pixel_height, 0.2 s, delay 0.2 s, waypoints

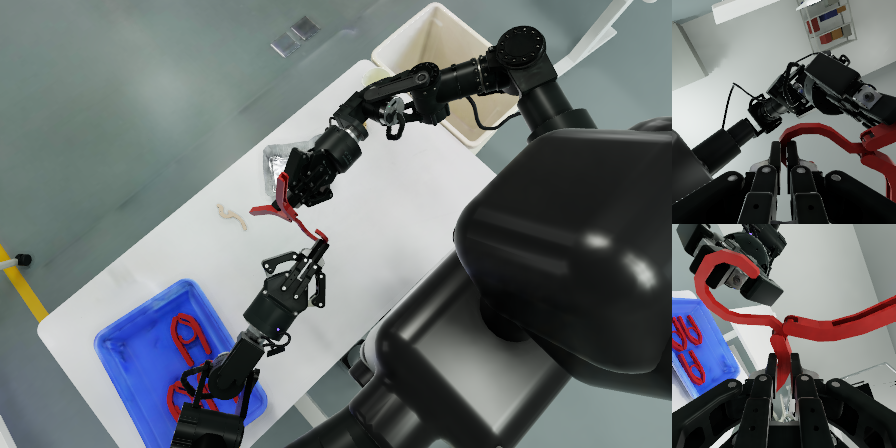R -92 685 219, -68 6 -73, -37 -89 27, 15. L -27 694 149, 58 -7 81, -77 -37 52, 7. Camera 1121, 0 96 26, 100 0 0

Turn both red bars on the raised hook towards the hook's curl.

R284200439504500506546 L318247426500499500493
